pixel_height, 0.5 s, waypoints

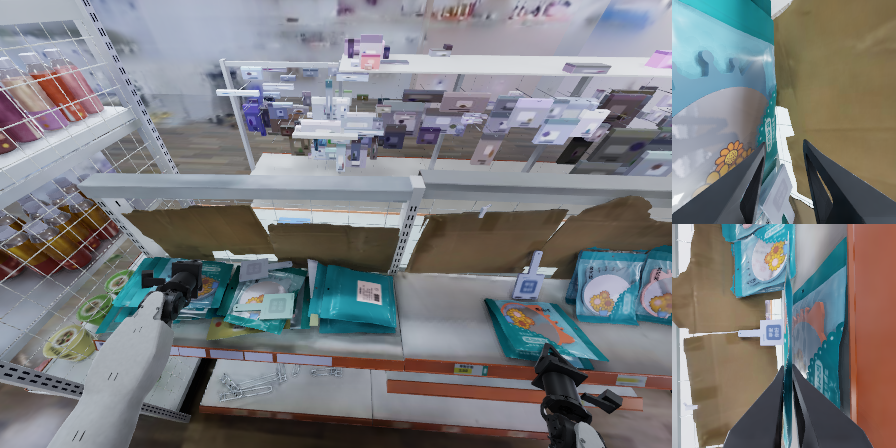R 570 668 205, 48 23 85, -3 97 -25, 9. L -431 599 416, -21 51 84, 15 -83 54, 43. Base. Camera 723, 0 70 71, 100 0 0

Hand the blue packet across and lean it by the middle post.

R548347058500499499491 L197268123500500500502 B500500500
